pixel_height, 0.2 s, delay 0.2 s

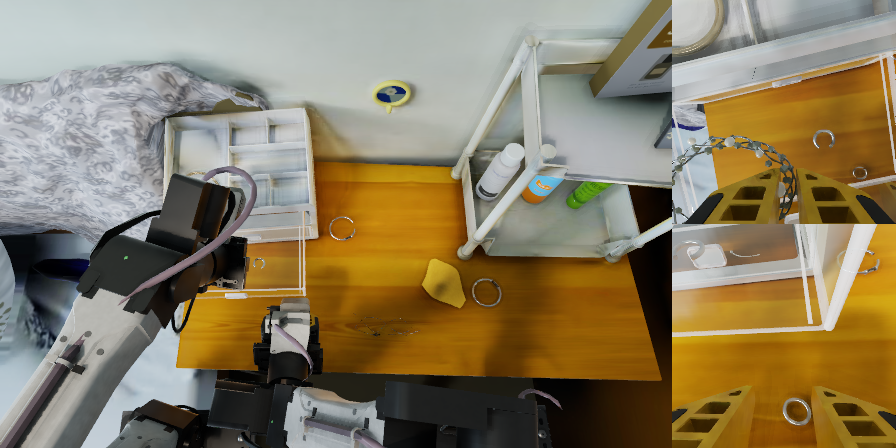R -74 735 114, -3 54 84, 100 6 0, 32. L -160 628 188, 7 93 36, 99 -2 -14, 7. Camera 776, 0 94 35, 100 0 0

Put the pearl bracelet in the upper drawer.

R295319026504499494501 L233256119498499502497
